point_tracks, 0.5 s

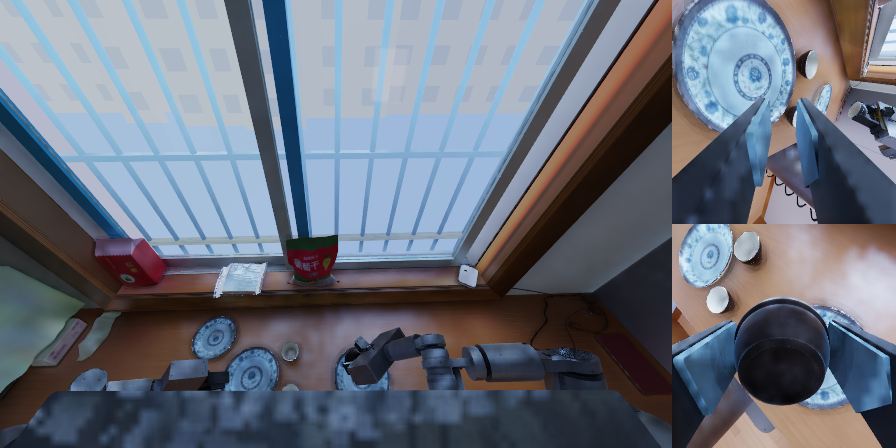R 57 394 658, -49 55 68, 68 -24 69, 59. L -324 445 651, 73 30 61, 58 -75 -31, 18. Base. Camera 880, 1 -74 -68
0: (382.0, 354.1, 0.576)
1: (346.9, 370.1, 0.631)
2: (363.9, 352.1, 0.685)
10: (173.2, 385.7, 0.577)
11: (225.1, 376.6, 0.645)
12: (219.5, 383.7, 0.657)
base: (0.000, 0.000, 0.000)

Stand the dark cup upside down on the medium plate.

0: (369.1, 354.4, 0.601)
1: (353.1, 374.9, 0.668)
2: (370.5, 361.3, 0.698)
10: (158.5, 398.0, 0.594)
11: (209.4, 387.9, 0.670)
12: (203.2, 394.1, 0.680)
